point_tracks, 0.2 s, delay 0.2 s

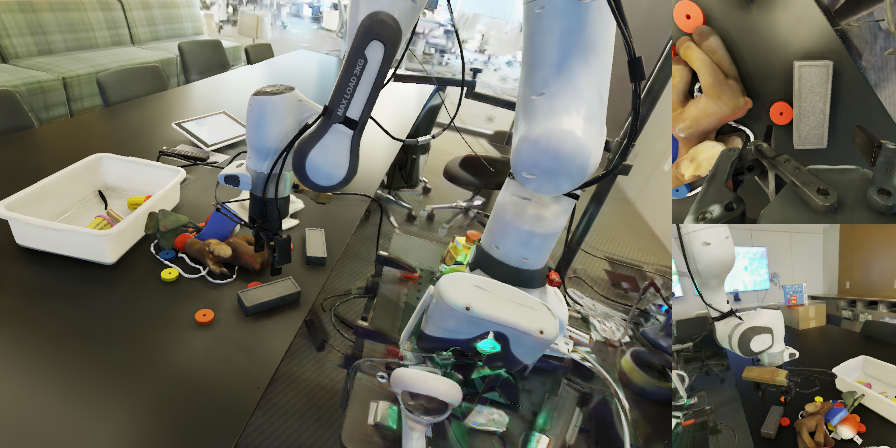R -139 78 805, -12 85 51, 53 49 -69, 78. Camera 604, 14 -84 -52
0: (269.5, 210.8, 0.744)
1: (258.0, 249.3, 0.839)
2: (277.7, 276.2, 0.771)

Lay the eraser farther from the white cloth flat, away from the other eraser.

0: (275.1, 215.4, 0.741)
1: (261.7, 252.5, 0.836)
2: (282.4, 280.3, 0.770)
